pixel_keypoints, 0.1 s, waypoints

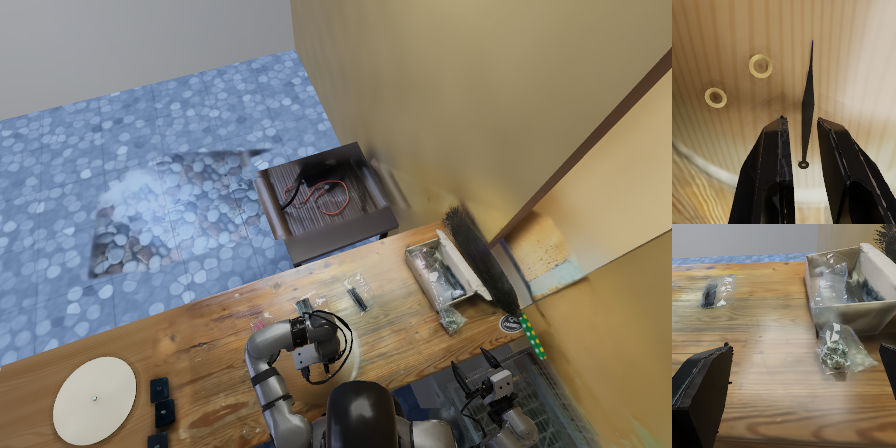R 332 336 856, -39 -66 64, 92 -32 23, 80. L -22 370 957, -1 50 87, -27 -84 48, 16. Camera 1041, 0 -48 -88

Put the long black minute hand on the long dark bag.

R665771500615712500648688500 L493685511490683512495708509
